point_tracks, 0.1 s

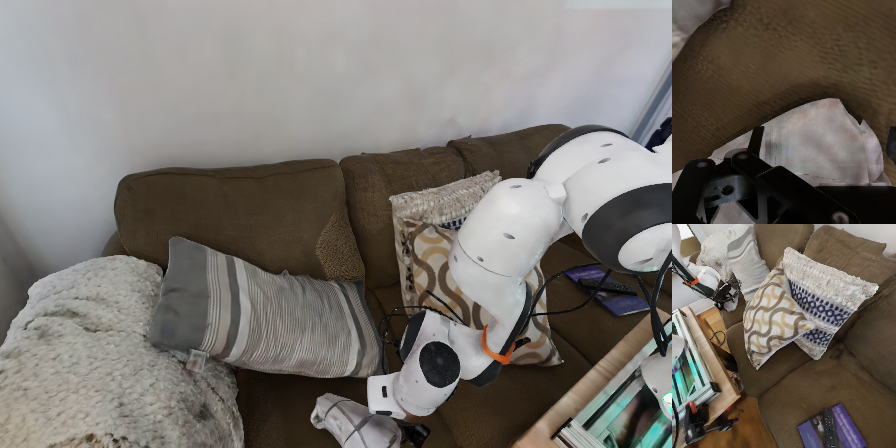R 127 471 773, -14 71 69, 69 56 -45, 88. Camera 871, 5 -82 -57
0: (403.7, 406.0, 0.691)
1: (372.7, 404.2, 0.798)
2: (407.7, 442.6, 0.749)

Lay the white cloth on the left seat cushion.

0: (403.0, 405.3, 0.688)
1: (372.0, 403.5, 0.795)
2: (407.2, 441.9, 0.747)
